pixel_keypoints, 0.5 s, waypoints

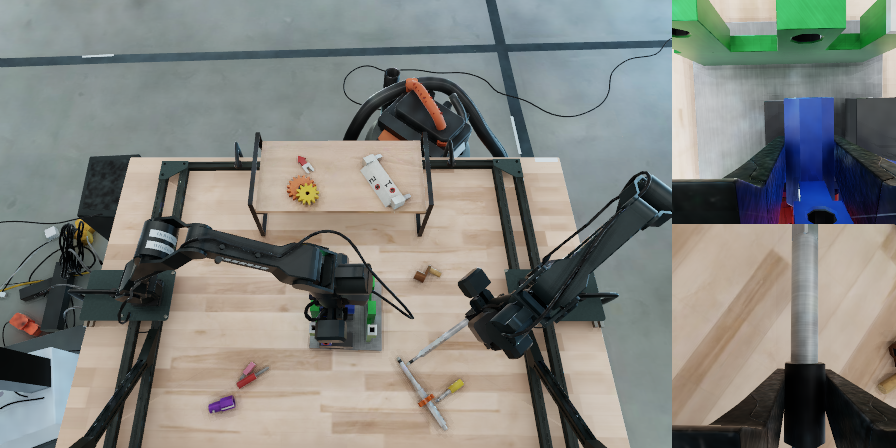R 300 203 946, -35 33 88, -56 -82 9, 20. L 11 185 966, 28 47 84, -5 88 -47, 24. Camera 1042, -2 -43 -90

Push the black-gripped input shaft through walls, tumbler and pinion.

R673650491633643501630625494 L489597500505634503505614497
